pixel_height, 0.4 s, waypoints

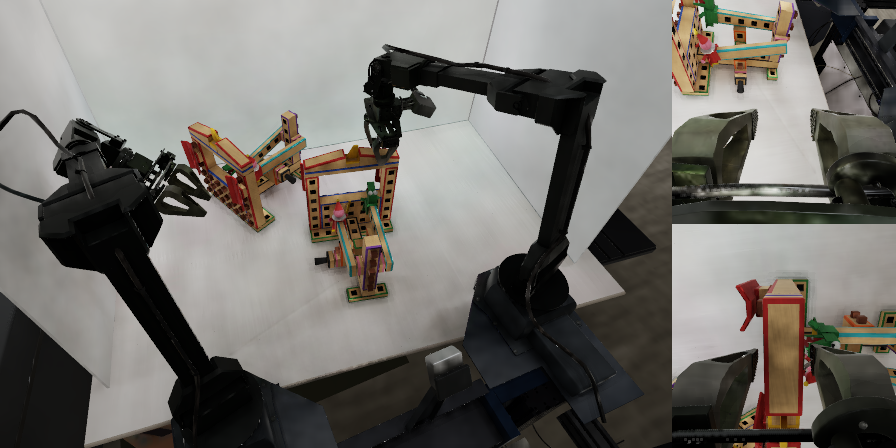R 94 588 711, 1 100 0, 17 0 -99, 44. L -249 516 489, 78 62 -9, 7 -24 -97, 44. Camera 828, -1 76 65, 100 1 0

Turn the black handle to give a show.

R380149259499500499501 L207205303519510500501
